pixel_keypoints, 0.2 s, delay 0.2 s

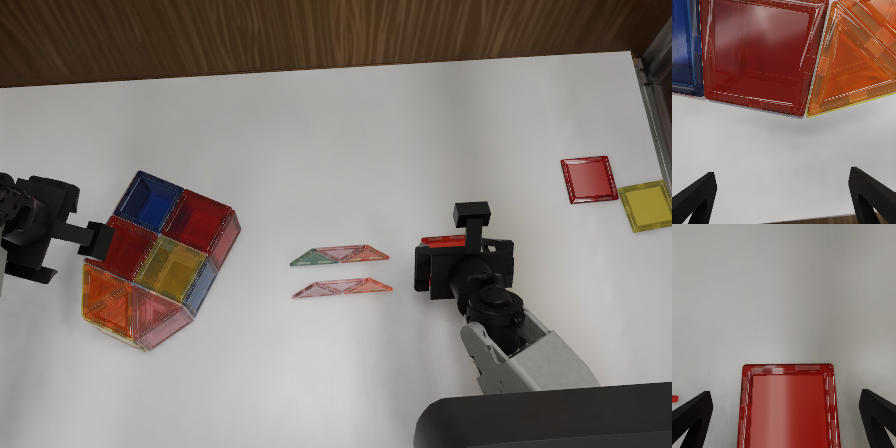R 171 35 1006, -8 -40 91, 100 -5 6, 88. L -372 20 927, 3 24 97, -25 94 -23, 82. Camera 1002, 0 -36 -93

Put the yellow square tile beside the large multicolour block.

R641588501581532500657525500 L182489500211579499239468501
